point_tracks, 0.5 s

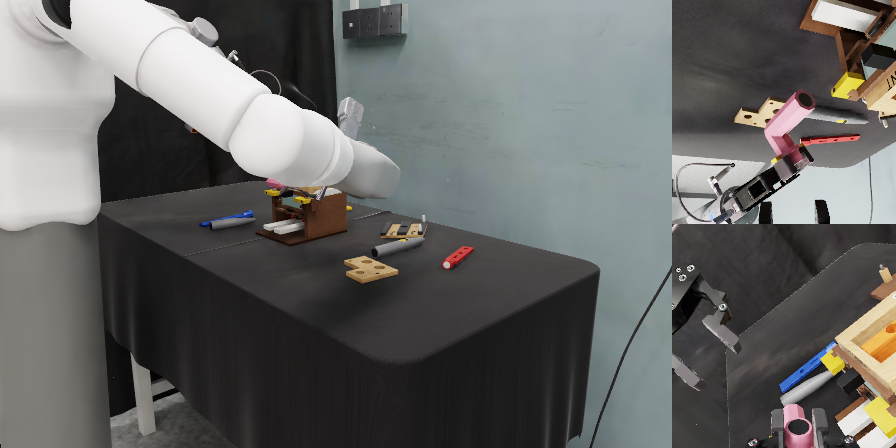R -90 -113 1134, -50 -11 86, 76 43 49, 19. L -145 -180 1144, 58 81 -10, 47 -24 85, 30. Camera 360, -1 -97 -26
0: (319.8, 169.9, 1.031)
1: (284.3, 163.8, 1.124)
2: (299.5, 173.0, 1.144)
10: (232.8, 90.4, 1.155)
11: (272.5, 135.1, 1.165)
12: (258.4, 137.6, 1.122)

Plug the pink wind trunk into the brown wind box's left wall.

0: (320.3, 156.1, 1.020)
1: (286.3, 165.5, 1.117)
2: (295.1, 164.7, 1.128)
10: (229.4, 97.0, 1.157)
11: (271.2, 139.9, 1.172)
12: (269.0, 132.4, 1.122)
